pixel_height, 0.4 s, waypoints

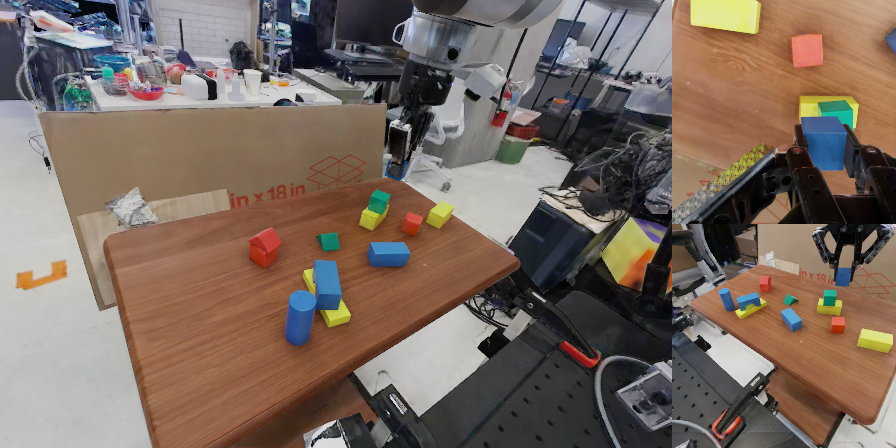R 148 219 517, -1 100 1, -51 1 -86, 29. Camera 333, 10 57 82, 99 -17 0

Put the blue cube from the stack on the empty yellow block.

R404165119499498499472
